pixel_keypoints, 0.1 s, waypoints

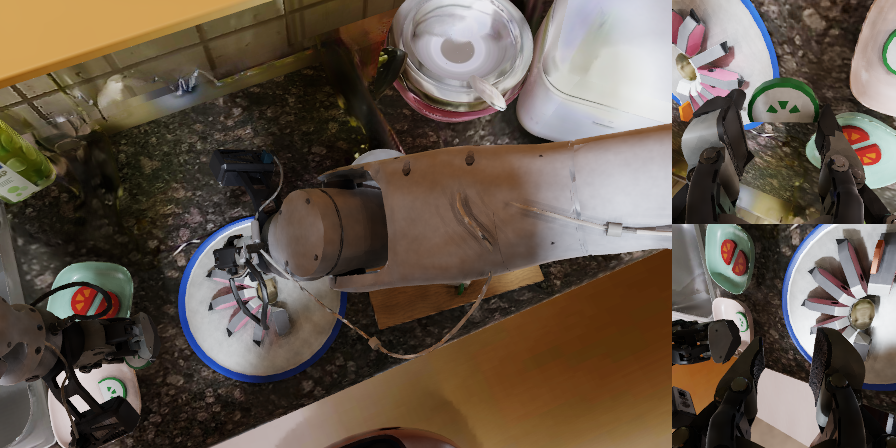R -132 48 654, -58 16 80, 80 -8 59, 37. L -272 167 685, 35 24 90, -86 46 21, 49. Camera 812, 0 -33 -94

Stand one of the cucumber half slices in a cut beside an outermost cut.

R446538493379557491415550489 L226672494296681488310666501
